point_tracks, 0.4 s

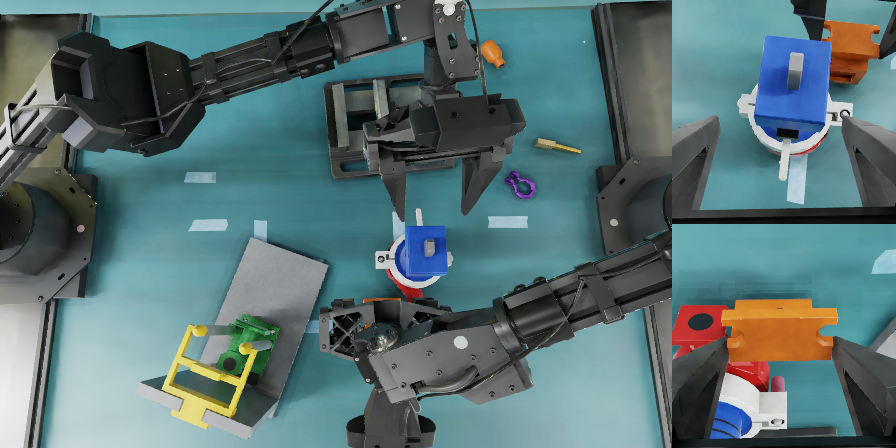R 59 117 598, 2 -2 100, -100 2 2, 56. L 113 -18 523, 8 85 51, -99 11 -3, 69. Camera 673, -2 -23 -97
0: (390.1, 337.6, 0.478)
1: (409.9, 312.8, 0.597)
2: (352.2, 313.5, 0.599)
10: (437.9, 105.9, 0.461)
11: (395.7, 212.9, 0.522)
12: (471.7, 204.7, 0.525)

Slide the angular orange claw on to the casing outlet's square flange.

0: (390.1, 337.6, 0.478)
1: (405.3, 312.8, 0.597)
2: (356.7, 313.4, 0.599)
10: (437.2, 119.8, 0.466)
11: (389.1, 220.6, 0.529)
12: (466.1, 219.3, 0.528)
